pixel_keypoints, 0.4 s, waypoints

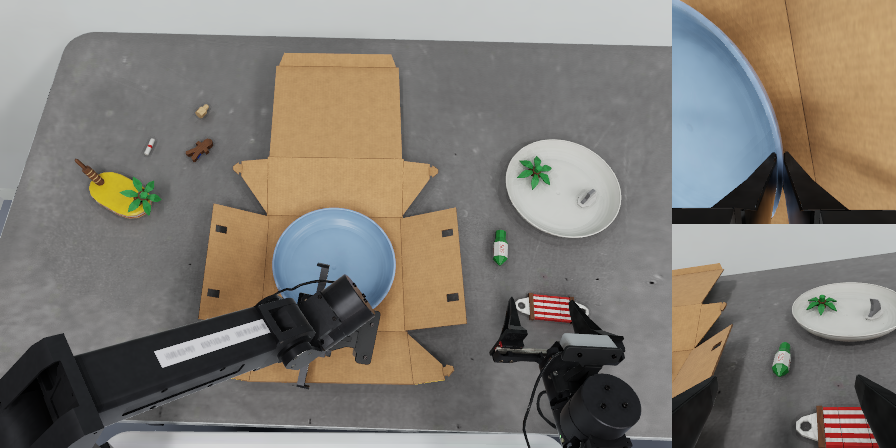R 291 118 771, -3 -75 66, 99 8 13, 88. L -26 145 833, 9 6 99, -20 98 -4, 4. Camera 848, 0 -45 -89

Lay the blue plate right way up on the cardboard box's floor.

R731744500 L473662511481654510485635510
